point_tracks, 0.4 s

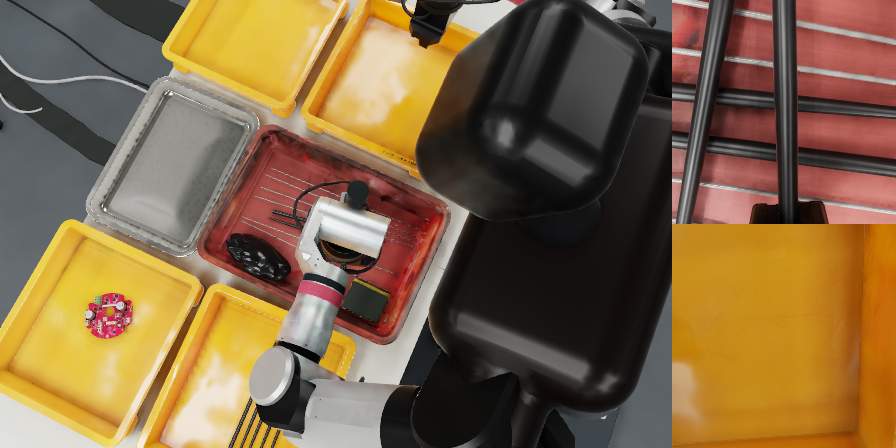R 187 -377 1060, 2 20 98, 50 -85 17, 45. L 18 58 1088, 1 22 97, 99 14 -4, 7. Camera 1104, 0 -22 -97
0: (442.3, -7.1, 0.943)
1: (423.8, 44.1, 1.055)
2: (439.3, 17.9, 1.066)
10: (345.5, 241.4, 0.971)
11: (351.4, 253.9, 1.087)
12: (338.2, 252.0, 1.088)

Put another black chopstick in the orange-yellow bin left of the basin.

10: (345.3, 232.4, 0.898)
11: (349.7, 246.3, 1.015)
12: (339.2, 244.9, 1.015)
